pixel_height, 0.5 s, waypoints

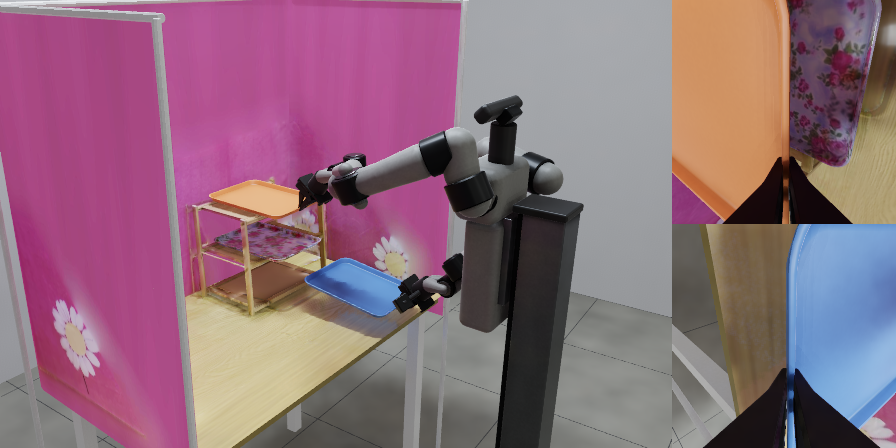R 182 897 1768, -58 69 43, -56 -72 42, 4. L -102 651 1929, -50 78 37, 64 62 -46, 3. Base. Camera 965, 0 34 94, 100 0 0

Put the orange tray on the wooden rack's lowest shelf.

R407288110506501508496 L303213333516503522497 B500500499
